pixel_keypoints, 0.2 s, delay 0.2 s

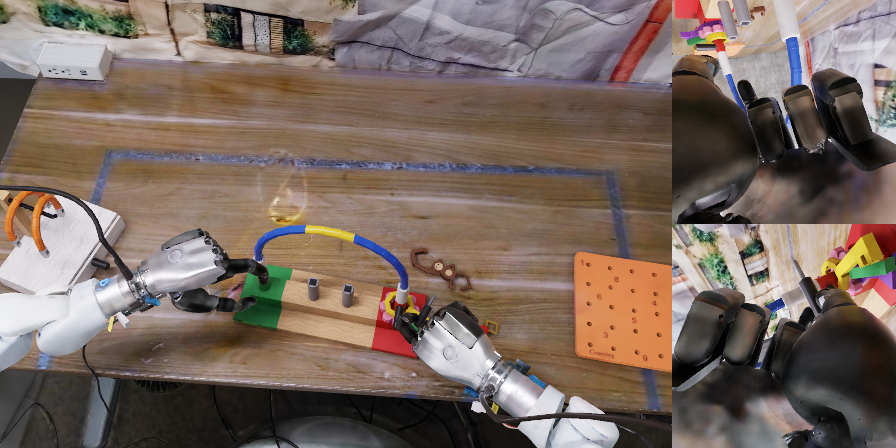R 133 155 1041, -21 -24 95, 73 61 32, 10, tips 3 -151 240, 1 -170 240, 9 -146 145, 33 -145 138, 48 -147 128. L -122 103 1019, 71 29 64, 51 -85 -17, 26, tips -36 151 231, -35 185 230, -13 155 133, 7 158 128, 24 168 121. Camera 1105, 0 -52 -86

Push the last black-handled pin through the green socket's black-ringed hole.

R579722491543660487551670486 L337550512411567509396609502t500500500i500500500m500500500l500500500
